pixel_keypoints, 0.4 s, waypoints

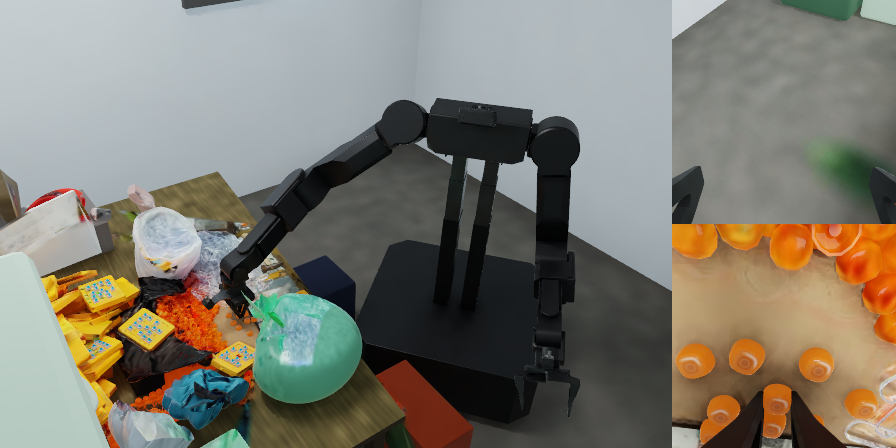R -285 263 1747, 0 83 57, -61 -45 66, 16. L 493 433 1393, -18 91 -37, -94 -5 34, 99. Base. Camera 1222, 0 -83 -56

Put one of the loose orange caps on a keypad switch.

R402577492409627494404620491 L710698500681768500735780500 B500500500
